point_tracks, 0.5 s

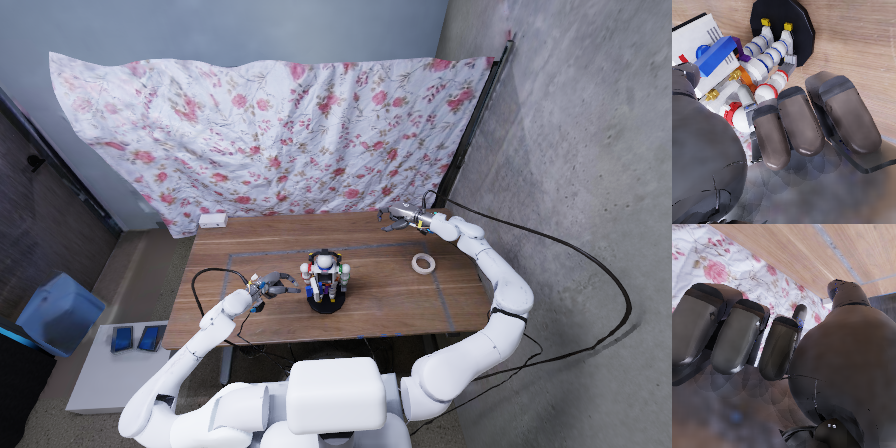R 191 1 1209, -53 49 69, 23 87 -44, 30, tips -46 -135 236, -45 -175 240, -20 -140 138, -1 -142 133, 16 -149 128. L -152 250 1127, 76 53 39, -30 -25 92, 39, tips -87 138 213, -87 190 218, -43 152 124, -25 150 119, -8 162 111. Camera 1284, 1 -65 -76
0: (402.1, 209.1, 1.126)
1: (380.3, 219.0, 1.220)
2: (383.9, 229.6, 1.199)
3: (-0.046, -0.135, 0.236)
4: (-0.045, -0.175, 0.240)
5: (-0.020, -0.140, 0.138)
6: (-0.001, -0.142, 0.133)
7: (0.016, -0.149, 0.128)
10: (270.4, 274.5, 1.080)
11: (295.3, 285.5, 1.154)
12: (298.0, 292.4, 1.100)
13: (-0.087, 0.138, 0.213)
14: (-0.087, 0.190, 0.218)
15: (-0.043, 0.152, 0.124)
16: (-0.025, 0.150, 0.119)
17: (-0.008, 0.162, 0.111)

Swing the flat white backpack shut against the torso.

0: (402.2, 209.1, 1.127)
1: (380.3, 218.7, 1.221)
2: (384.1, 229.8, 1.198)
3: (-0.045, -0.136, 0.236)
4: (-0.045, -0.174, 0.240)
10: (269.4, 266.0, 1.119)
11: (292.7, 283.8, 1.177)
12: (295.3, 286.0, 1.095)
13: (-0.093, 0.127, 0.214)
14: (-0.093, 0.203, 0.219)
